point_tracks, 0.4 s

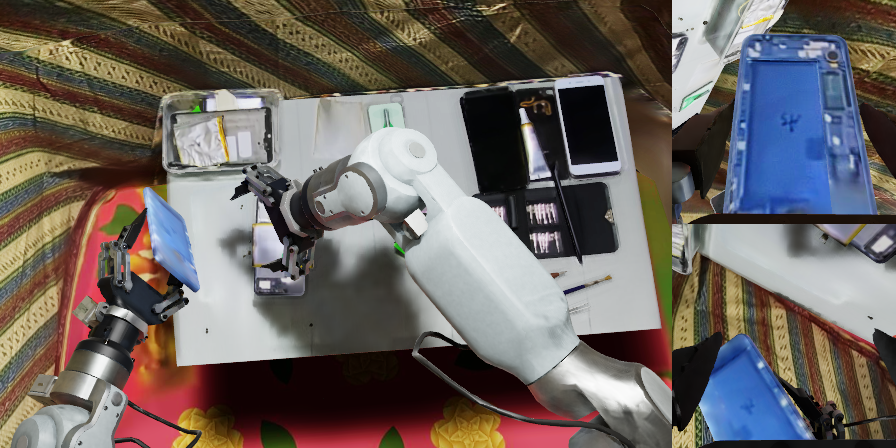R -115 11 1132, -59 21 78, 41 91 6, 92. L -214 9 1100, 30 -80 52, -56 -59 -58, 77. Camera 1209, 0 -30 -95
0: (298.9, 212.1, 1.038)
1: (229.6, 193.3, 1.128)
2: (265.3, 271.7, 1.135)
10: (126.7, 312.6, 1.037)
11: (140.0, 208.5, 1.071)
12: (191.9, 253.0, 1.128)

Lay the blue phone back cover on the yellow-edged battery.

0: (296.6, 214.2, 0.987)
1: (193.4, 206.9, 1.032)
2: (250.5, 271.1, 1.081)
10: (126.7, 312.6, 1.037)
11: (144.9, 212.7, 1.076)
12: (187.4, 249.1, 1.123)
